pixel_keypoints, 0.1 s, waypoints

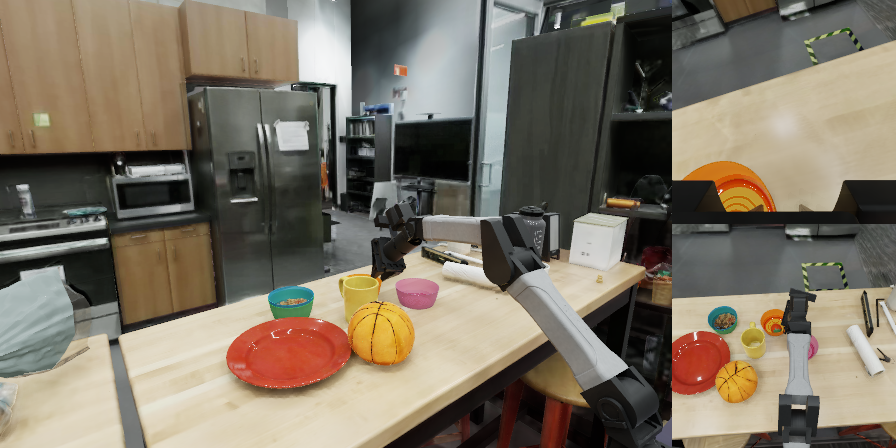R 123 160 1097, -43 47 77, 90 11 43, 31. Camera 458, -2 -97 -23

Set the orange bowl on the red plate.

R563560498533585498548586498
